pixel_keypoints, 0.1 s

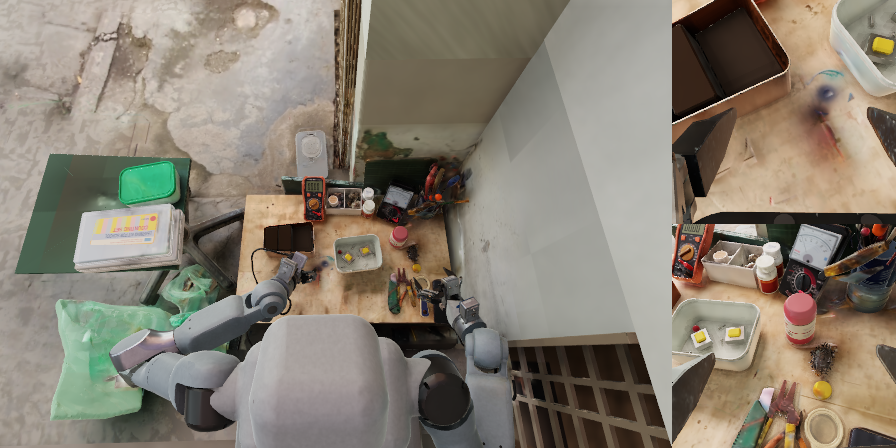R 291 153 1094, -27 -52 81, 95 -29 13, 101. L -108 135 1204, 23 -22 95, 90 42 -12, 83. Camera 1337, 0 -35 -94

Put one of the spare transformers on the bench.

L468568513489563514467545513
